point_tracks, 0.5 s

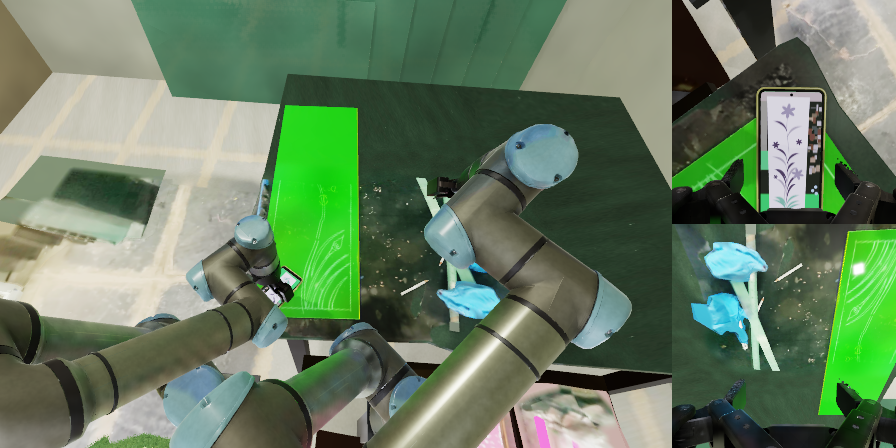R 250 -59 724, 2 7 100, -100 -6 3, 88. L -178 184 991, -3 54 84, -79 -52 31, 87. Camera 989, 3 -54 -84
0: (481.0, 184.7, 0.604)
1: (485.0, 196.8, 0.722)
2: (431.9, 193.6, 0.725)
10: (266.5, 271.3, 0.890)
11: (258.5, 278.7, 1.007)
12: (286.8, 301.1, 0.974)

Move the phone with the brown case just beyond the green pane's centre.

10: (267.7, 273.7, 0.903)
11: (259.7, 280.6, 1.020)
12: (287.6, 302.9, 0.987)
